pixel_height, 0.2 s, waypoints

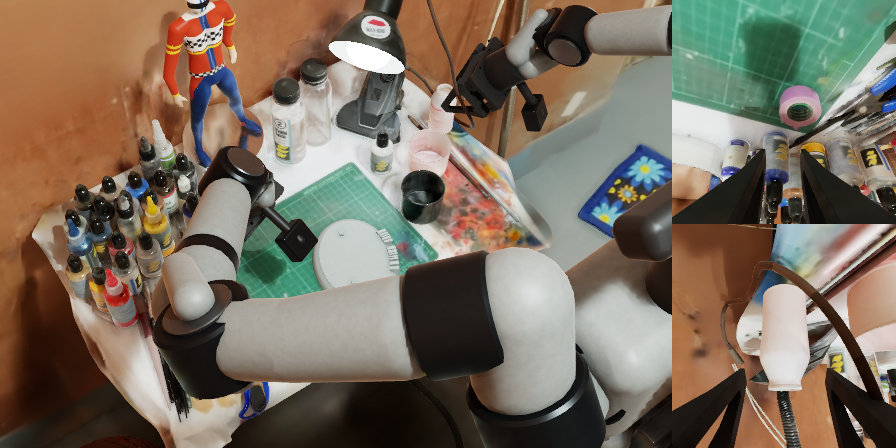R 181 1021 977, -58 77 27, -42 0 -91, 57. L -147 1024 727, -27 94 19, -55 1 -83, 25. Camera 1105, 0 81 58, 100 0 0

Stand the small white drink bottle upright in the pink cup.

R452096077500500500502 L232227081500500500501
